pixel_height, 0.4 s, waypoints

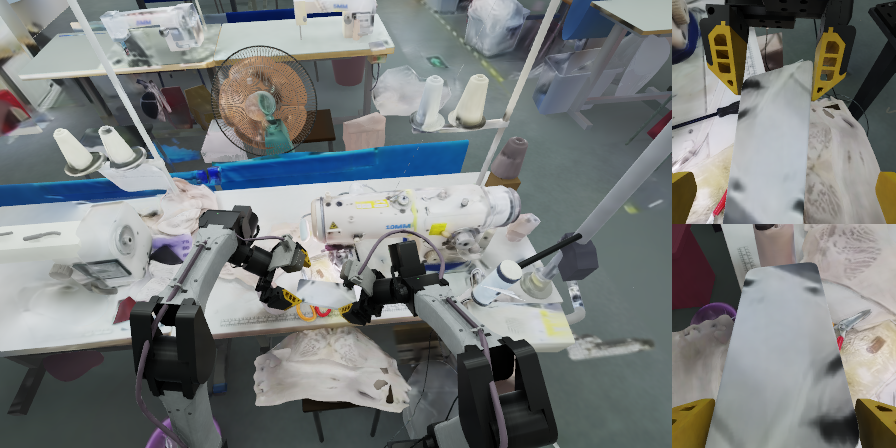R 13 727 380, -80 57 20, 24 -1 97, 70. L -92 669 388, 80 58 -12, -15 0 -99, 90. Camera 871, -1 77 64, 100 2 0

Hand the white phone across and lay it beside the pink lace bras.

R344294164503492512475 L301280198500501501499
